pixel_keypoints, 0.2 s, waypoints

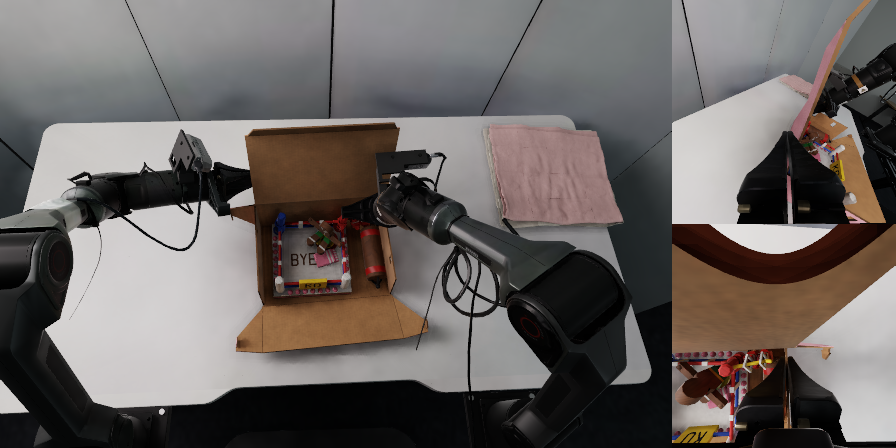R 89 -24 856, -3 5 100, 100 -8 3, 3. L -147 -80 790, 88 -16 44, 44 59 -68, 0. Camera 859, 3 -41 -91

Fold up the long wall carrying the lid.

R557473501543482501552480501 L343444510416438507412429507
